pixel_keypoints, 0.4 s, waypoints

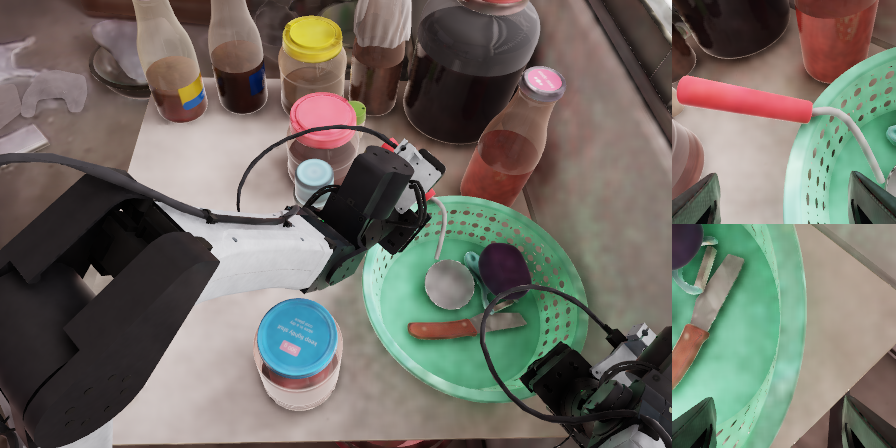R 279 207 584, 9 12 99, 65 74 -15, 64. L 94 -38 668, 45 -28 85, 73 66 -17, 63. Camera 718, 4 -55 -83

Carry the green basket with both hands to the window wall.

R793768360713674391758777390 L507495428563508447514452457
